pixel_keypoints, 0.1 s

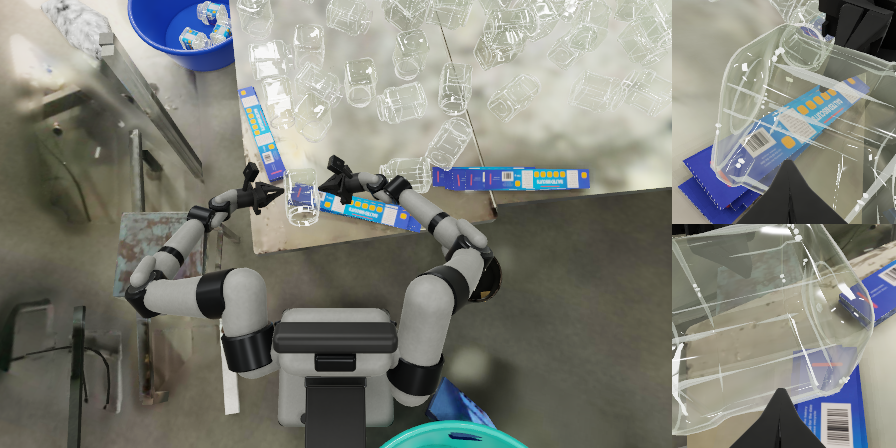R -42 -106 1283, -89 11 44, 16 -84 52, 0. L -165 -97 1271, 90 -20 40, 42 66 -63, 0. Camera 1320, 0 -31 -95

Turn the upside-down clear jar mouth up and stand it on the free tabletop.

R512445498474459493477453495 L404473500444465497442461499
